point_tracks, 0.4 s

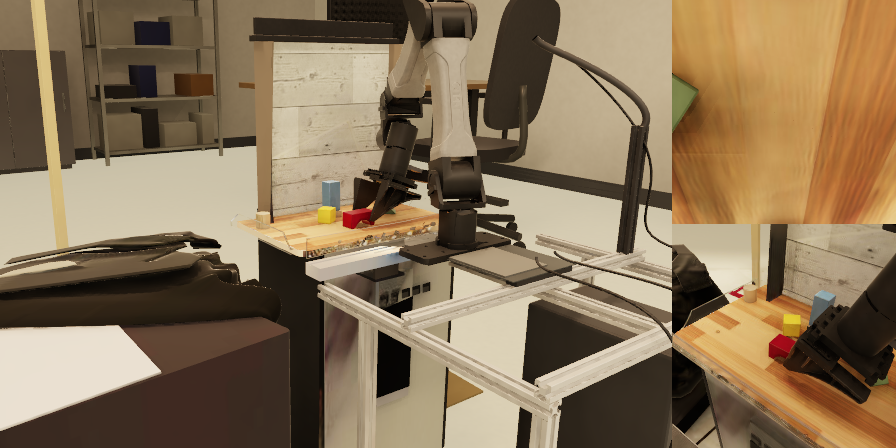R 57 -22 1281, -27 96 2, 61 18 -77, 53. Camera 324, 1 -97 -25
0: (380.4, 154.8, 1.278)
1: (353.0, 209.8, 1.309)
2: (376.4, 216.1, 1.253)

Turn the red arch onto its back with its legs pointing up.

0: (380.9, 156.5, 1.280)
1: (352.8, 211.0, 1.311)
2: (376.5, 217.8, 1.255)
